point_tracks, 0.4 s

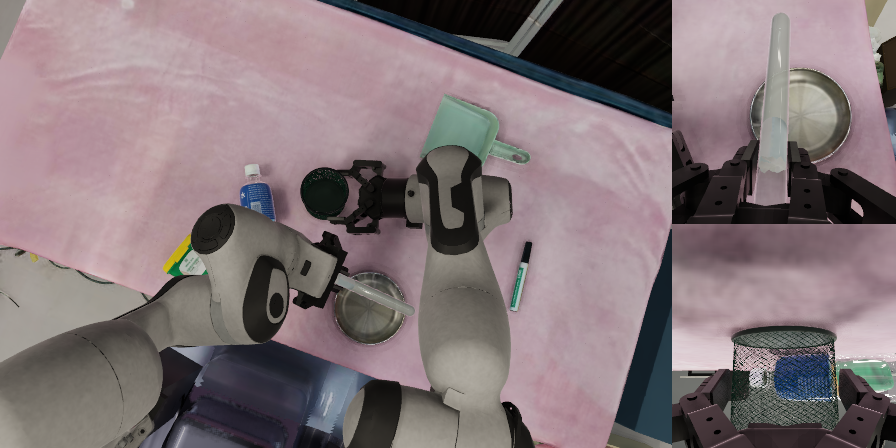R -2 -52 1129, -90 -4 43, -10 99 -12, 77. L 2 93 1005, 48 27 84, -41 91 -6, 19. Camera 1154, 0 -12 -99
0: (393.6, 198.2, 1.077)
1: (337.4, 172.7, 1.135)
2: (332.5, 221.9, 1.123)
10: (300.0, 263.6, 0.905)
11: (332.3, 288.7, 1.004)
12: (341.6, 267.8, 1.006)

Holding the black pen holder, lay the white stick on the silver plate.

0: (393.6, 198.3, 1.077)
1: (336.9, 178.3, 1.133)
2: (333.1, 216.4, 1.124)
10: (308.9, 283.5, 0.979)
11: (347.9, 304.3, 1.067)
12: (351.9, 293.8, 1.069)
